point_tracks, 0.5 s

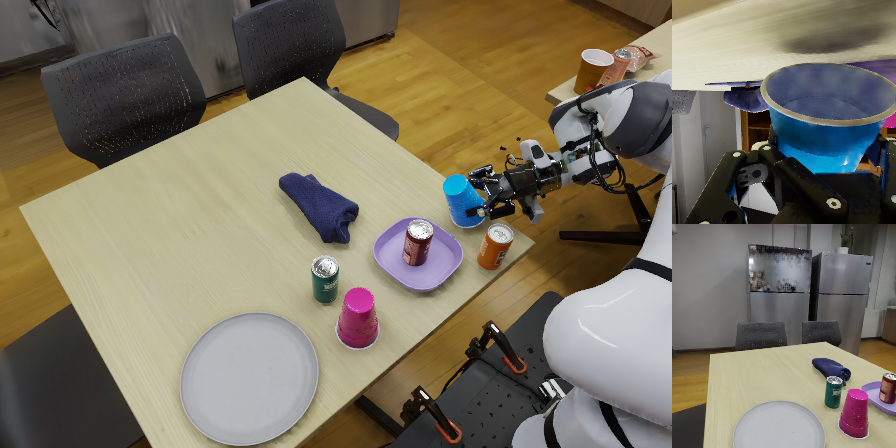R 295 -53 1131, -95 31 9, 19 75 -63, 73. Camera 907, 0 -64 -77
0: (511.5, 184.9, 1.121)
1: (454.7, 187.3, 1.160)
2: (468.9, 216.1, 1.102)

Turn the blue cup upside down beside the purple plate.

0: (511.5, 185.9, 1.122)
1: (453.7, 186.5, 1.166)
2: (470.3, 219.7, 1.098)
